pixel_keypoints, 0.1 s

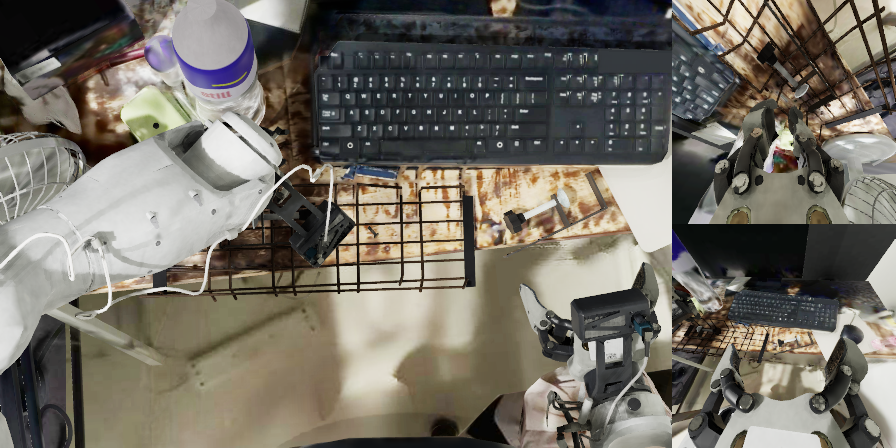R 258 51 1097, -17 -87 47, 98 -17 3, 120. L -92 -38 1249, 7 6 100, -65 76 0, 14. Camera 1287, 0 -20 -98

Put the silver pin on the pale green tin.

L430445500435478500454438500
